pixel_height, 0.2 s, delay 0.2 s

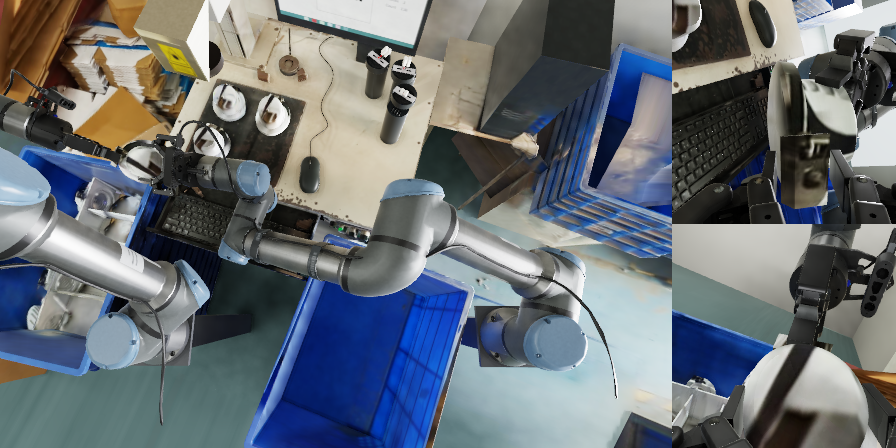R -467 761 347, -96 17 21, 14 -36 92, 77. L -529 760 358, 88 39 -26, 30 -89 -34, 38. Camera 979, 0 97 24, 100 0 0

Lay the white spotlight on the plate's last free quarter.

R143162217500500500459 L115157222500500500512
